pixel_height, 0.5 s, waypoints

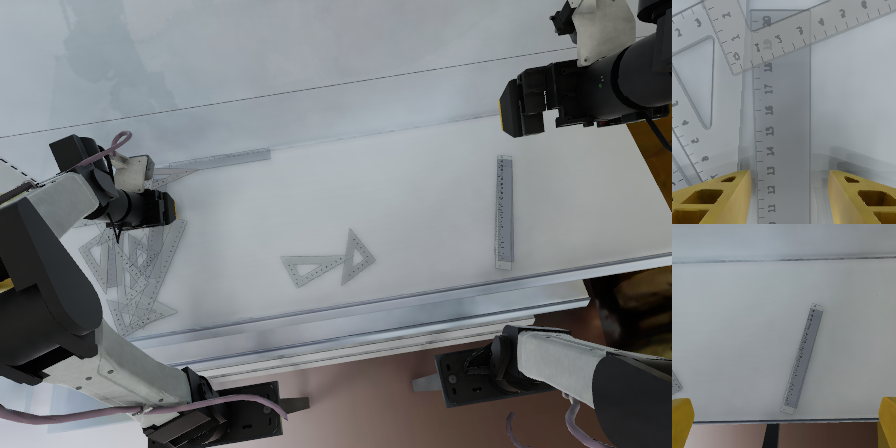R 238 401 310, -5 88 46, 99 -1 14, 94. L -388 697 321, 1 95 32, 99 -4 10, 38. Camera 711, -5 92 38, 100 6 0

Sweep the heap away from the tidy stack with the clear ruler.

R558107309 L169194059514498503467
